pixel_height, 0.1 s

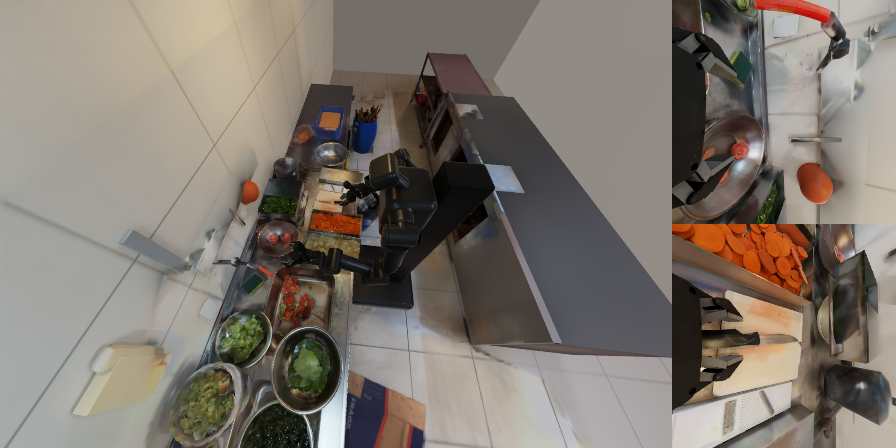R 57 1149 925, -71 70 6, 8 0 100, 56. L -275 1014 448, -93 28 24, 25 -1 97, 107. Camera 1185, 1 85 53, 100 -1 0

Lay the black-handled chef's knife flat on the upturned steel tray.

R342202031500500500499
